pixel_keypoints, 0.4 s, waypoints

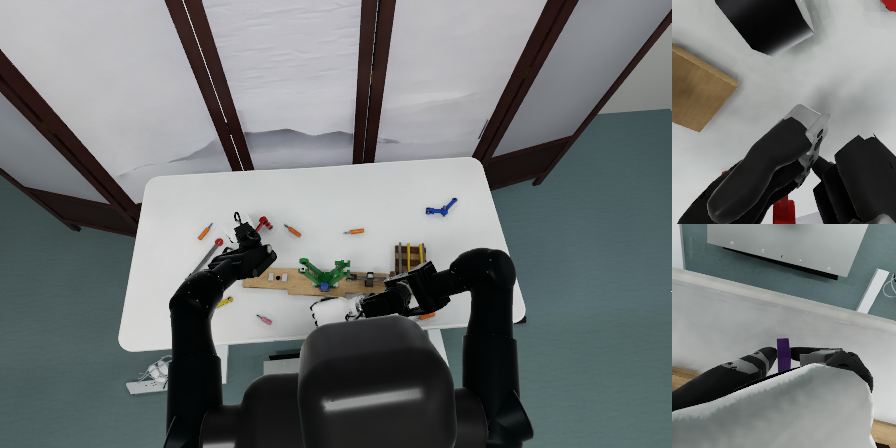R -21 272 1096, -3 38 93, -95 27 -15, 9, tips -18 145 183, -14 175 188, -25 143 149, -46 148 144, -68 151 138. L -254 31 1250, 39 16 91, -60 -70 38, 5, tips 45 125 188, 46 174 194, 49 130 149, 69 135 140, 89 138 130. Camera 1143, 0 -47 -88

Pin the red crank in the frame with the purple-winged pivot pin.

R493636500495645499489648501t500500500i500500500m500500500 L393499480416505481419511484
